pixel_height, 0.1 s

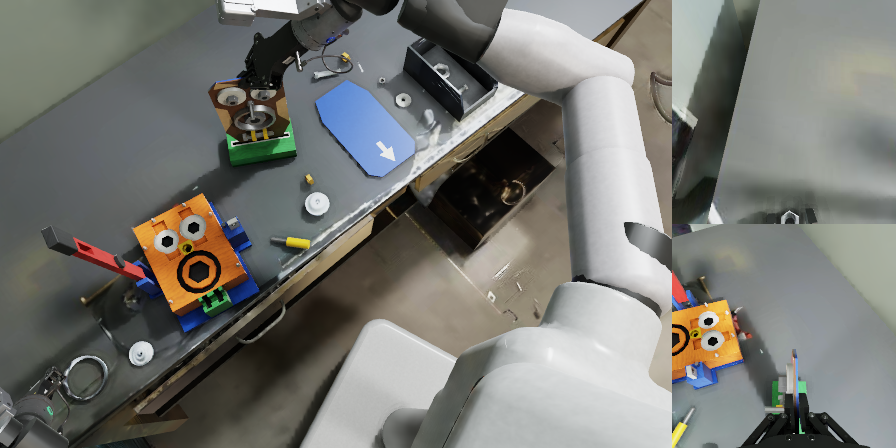R -143 714 477, -70 71 -9, -18 -5 98, 4. L -501 942 29, -39 86 33, 65 0 76, 29. Camera 965, 0 95 32, 100 0 0

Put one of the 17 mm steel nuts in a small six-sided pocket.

R245080251500500500496 L043383021500500500501
